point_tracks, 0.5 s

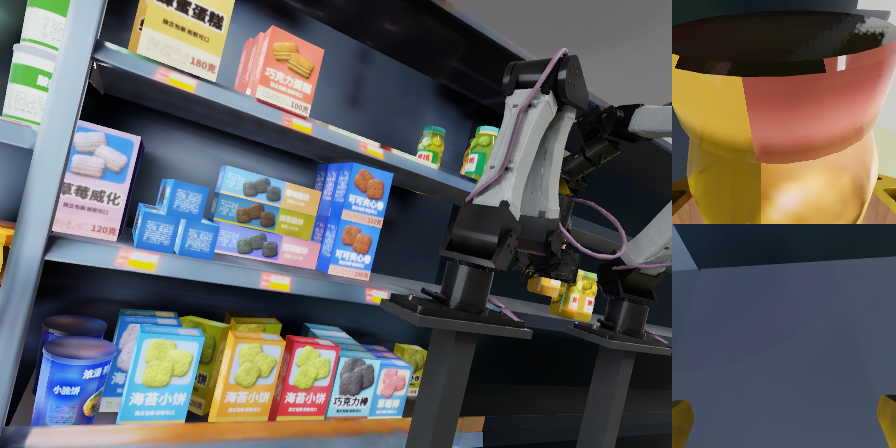R 511 -91 1029, -51 48 72, 86 23 46, 94. L 460 95 887, 48 29 82, 82 17 -54, 62. Camera 91, 23 -97 1
0: (583.3, 160.2, 0.943)
1: (523.6, 181.8, 1.003)
2: (552.4, 194.1, 1.055)
10: (543.9, 254.8, 0.788)
11: (568.6, 272.0, 0.865)
12: (527.1, 263.4, 0.909)

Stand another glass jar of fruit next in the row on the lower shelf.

0: (583.3, 160.2, 0.943)
1: (523.6, 181.8, 1.003)
2: (552.3, 194.1, 1.055)
10: (547.2, 269.2, 0.833)
11: (570.1, 284.9, 0.908)
12: (538.6, 277.3, 0.947)
